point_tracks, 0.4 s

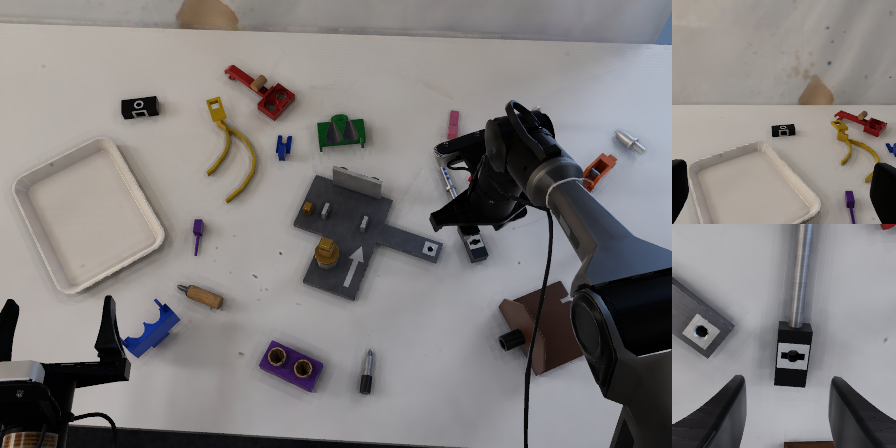R 206 3 878, 2 44 90, 94 -30 13, 43. L -308 97 683, -6 -85 52, 100 -2 7, 100. Camera 873, -2 -43 -90
0: (498.1, 184.3, 0.770)
1: (459.3, 232.7, 0.874)
2: (499.7, 219.2, 0.882)
10: (39.0, 421.0, 0.621)
11: (114.8, 309.5, 0.688)
12: (4.2, 313.3, 0.679)

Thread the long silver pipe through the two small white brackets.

0: (499.5, 189.2, 0.779)
1: (460.1, 234.6, 0.884)
2: (500.6, 224.2, 0.890)
10: (39.0, 421.0, 0.621)
11: (114.8, 309.5, 0.688)
12: (4.2, 313.2, 0.679)
